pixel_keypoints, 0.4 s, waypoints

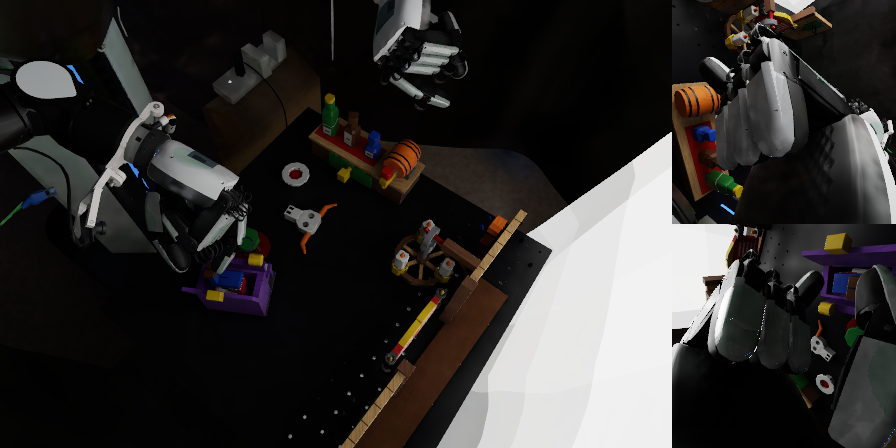R -166 48 565, 5 69 72, -99 -7 13, 28, tips 38 98 70, 40 45 75, 24 75 5, 40 72 -8, 55 71 -20. L 159 -195 641, 51 61 61, -44 79 -42, 42, tips 16 -106 82, 17 -38 84, 14 -73 18, 31 -74 7, 48 -74 -3. Camera 665, 0 -48 -88

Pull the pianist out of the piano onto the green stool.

R353445543387560531355553526t500500500i500500500 L578173497604313494621266498t500501500i500500500m500500500
